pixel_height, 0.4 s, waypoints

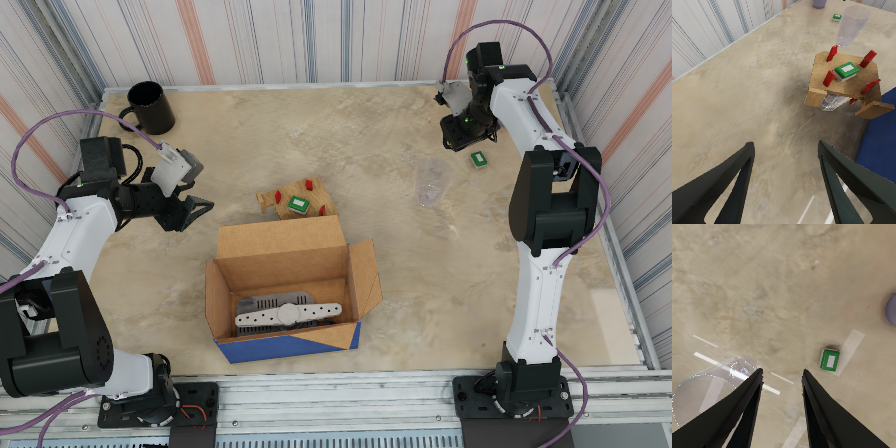R 240 831 670, -14 95 28, 89 0 46, 37. L -258 780 506, 58 65 50, 66 0 -75, 60. Camera 936, -1 87 50, 100 1 0

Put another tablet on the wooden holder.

R488148070504514501501 L198196155500500500499
